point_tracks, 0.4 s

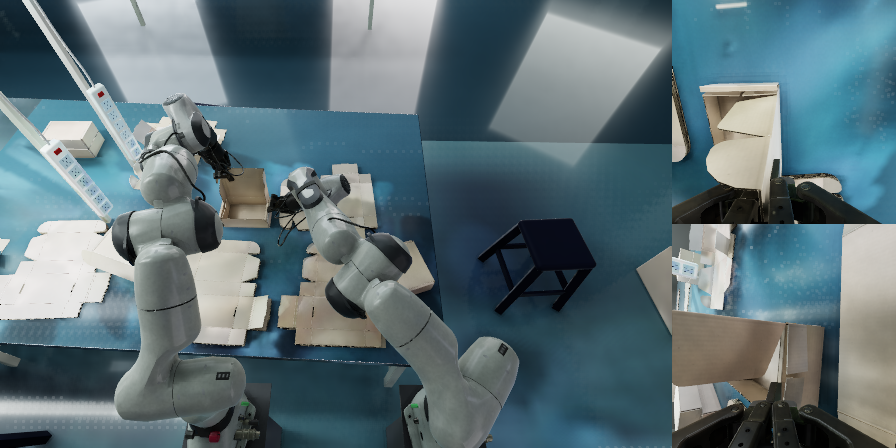R -250 -57 1369, -79 21 57, 61 38 70, 0. L -387 -170 1326, 24 54 81, 1 -83 55, 3. Camera 1170, 1 -56 -83
0: (293.1, 201.2, 1.301)
1: (268.3, 208.0, 1.362)
2: (272.2, 210.2, 1.376)
10: (214.0, 155.2, 1.229)
11: (231.3, 175.4, 1.333)
12: (230.2, 180.2, 1.320)

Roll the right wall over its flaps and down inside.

0: (285.4, 200.3, 1.299)
1: (261.1, 207.3, 1.362)
2: (265.0, 209.5, 1.376)
10: (214.3, 154.8, 1.232)
11: (231.5, 175.0, 1.335)
12: (230.6, 179.3, 1.324)
